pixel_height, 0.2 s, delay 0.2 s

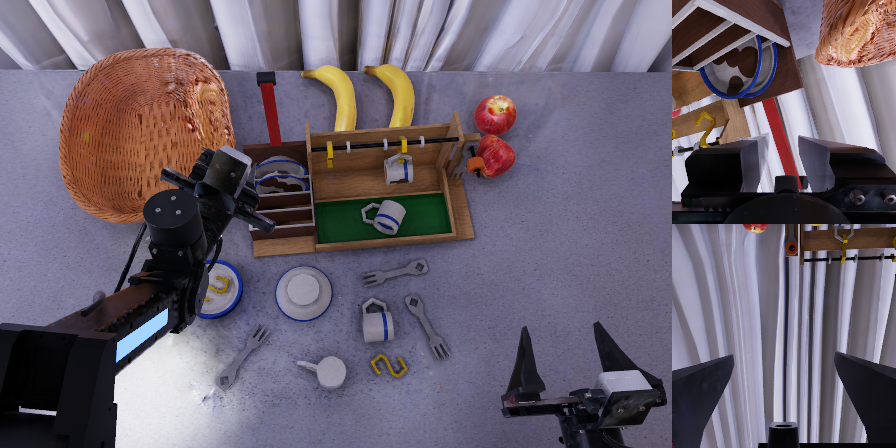R 271 571 110, -7 6 100, -100 -3 -7, 84. L -132 645 375, 31 29 91, -89 -26 38, 29. Camera 804, 1 92 40, 100 -1 0

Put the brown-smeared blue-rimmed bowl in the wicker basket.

L238199102525538522489
